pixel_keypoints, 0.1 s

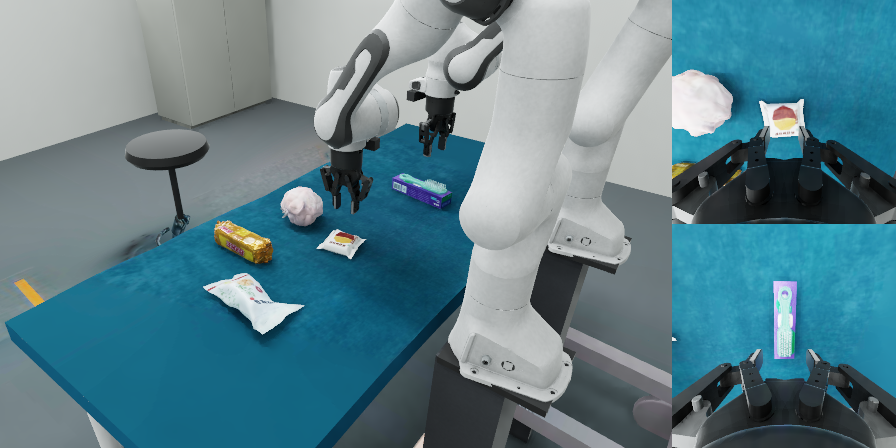R 277 -212 1394, 0 85 52, 71 -37 60, 60. L 24 -49 1220, 0 85 52, 84 28 -46, 39. Camera 712, 0 -85 -52

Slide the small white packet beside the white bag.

R603325500589394498607381502 L513406516524477514502467517
